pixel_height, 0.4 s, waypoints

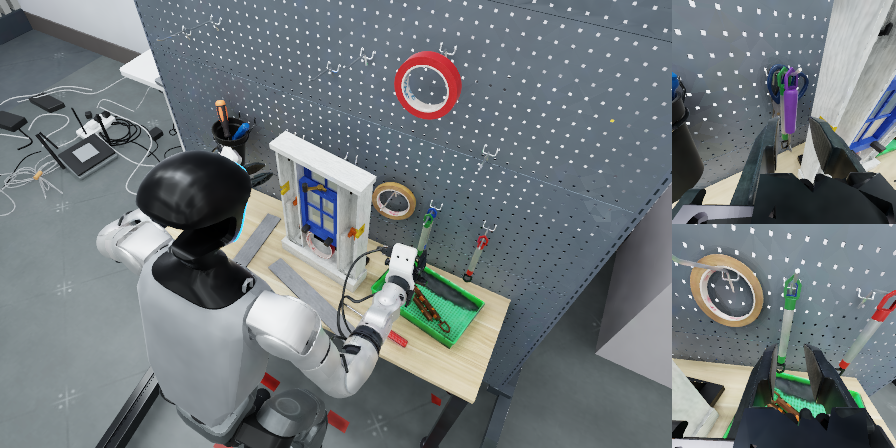R 187 832 606, 46 10 88, 88 -12 -45, 29. L -170 757 791, 81 10 57, 58 0 -82, 32. Camera 1014, 0 77 64, 100 0 0

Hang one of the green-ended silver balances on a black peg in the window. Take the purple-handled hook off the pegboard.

R416244196514504507501 L265171257500500500501
